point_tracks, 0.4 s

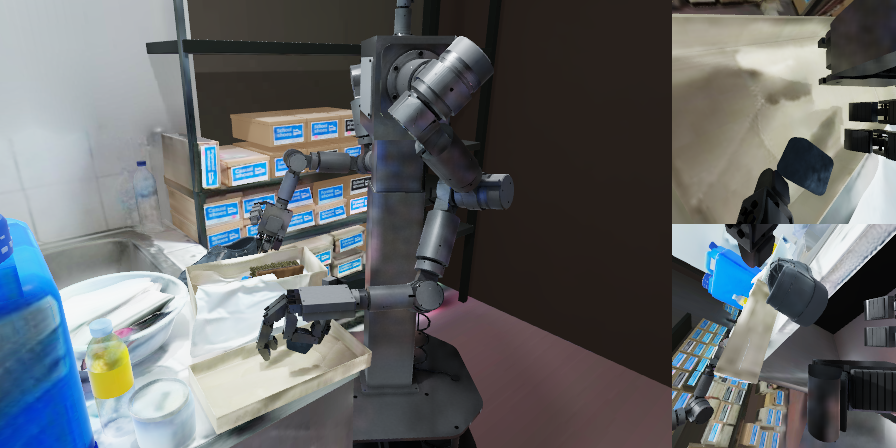R -244 49 1433, -17 34 -92, -14 -94 -32, 113, tips -60 -33 151, -97 -161 147, -73 -182 144, -6 -90 64. L -78 247 931, -15 89 43, -82 13 -56, 79, tips -58 68 138, -73 154 130, -53 183 130, -11 105 32. Base. Camera 581, 0 -94 -34
0: (271.2, 226.3, 1.544)
1: (263.9, 258.2, 1.454)
2: (255.7, 219.8, 1.411)
3: (-0.060, -0.033, 0.151)
4: (-0.097, -0.161, 0.147)
5: (-0.073, -0.182, 0.144)
6: (-0.006, -0.090, 0.064)
10: (305.5, 295.1, 0.879)
11: (277.2, 349.1, 0.903)
12: (318.3, 335.9, 0.959)
13: (-0.058, 0.068, 0.138)
14: (-0.073, 0.154, 0.130)
15: (-0.053, 0.183, 0.130)
16: (-0.011, 0.105, 0.032)
base: (0.000, 0.000, 0.000)

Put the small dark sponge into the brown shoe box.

0: (271.2, 226.3, 1.544)
1: (263.9, 258.2, 1.454)
2: (255.7, 219.7, 1.411)
3: (-0.060, -0.034, 0.151)
4: (-0.097, -0.162, 0.147)
10: (295.1, 299.8, 0.858)
11: (265.5, 355.2, 0.881)
12: (309.4, 341.1, 0.939)
14: (-0.073, 0.153, 0.129)
